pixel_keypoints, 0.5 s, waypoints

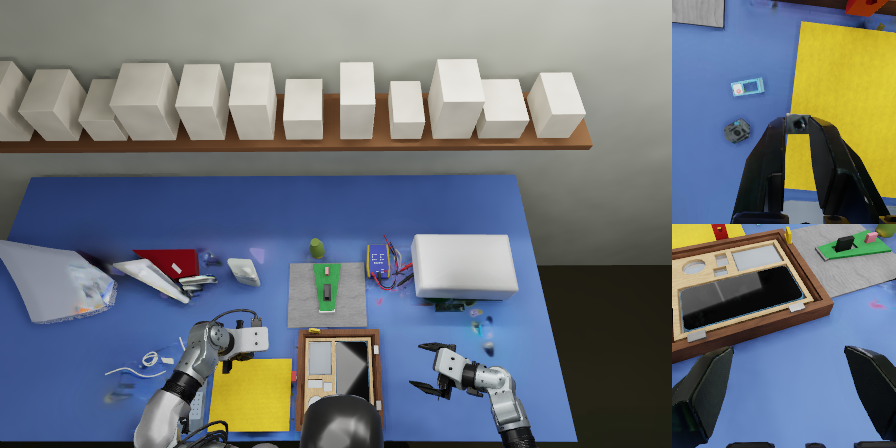R 185 313 965, -81 -2 59, 34 -83 45, 75. L -196 294 990, 35 43 84, 9 87 -48, 14. Camera 1095, -1 -46 -89

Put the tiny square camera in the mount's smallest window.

R636727500577743498588677502 L462722466484742472484727465
